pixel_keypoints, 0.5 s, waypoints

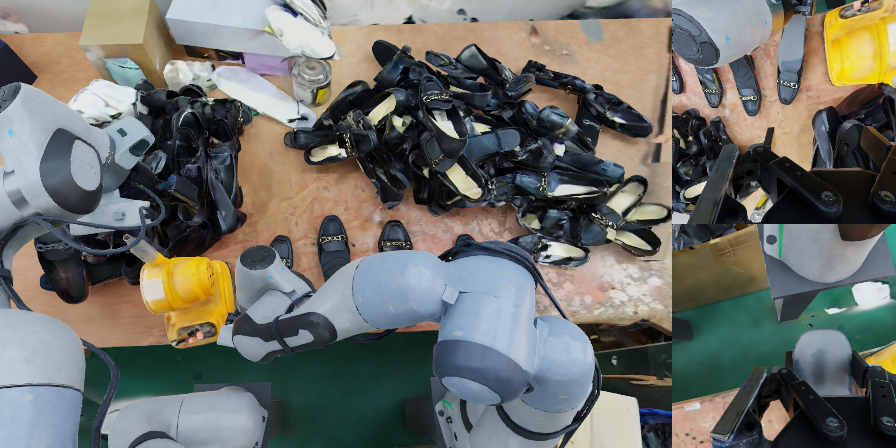R -203 296 1011, -16 68 71, -98 -19 -4, 61. L -308 -25 787, 29 36 89, -96 13 26, 88. Camera 1123, 1 -38 -92

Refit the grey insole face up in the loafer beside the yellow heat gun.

R415658445421699446404695448 L299441500321487500368475500
